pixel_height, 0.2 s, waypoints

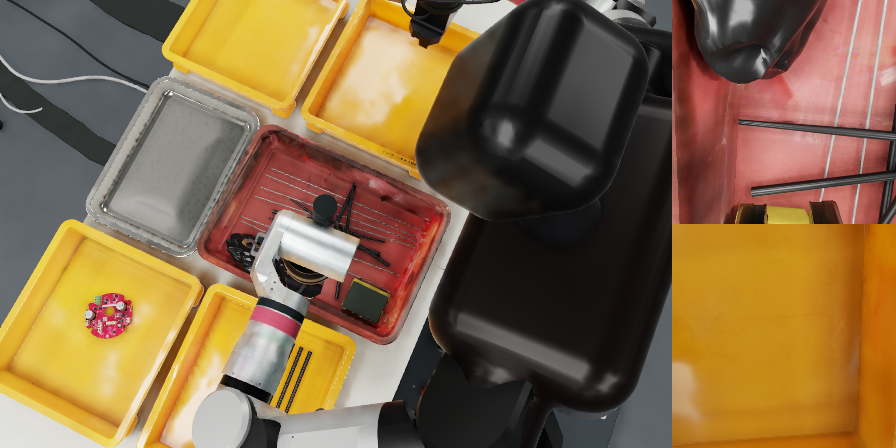R 187 948 606, 2 100 2, 50 -3 87, 45. L -45 990 146, -4 100 1, 31 1 95, 17. Camera 1104, 0 97 22, 100 0 0

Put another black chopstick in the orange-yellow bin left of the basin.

L325236107498529495499
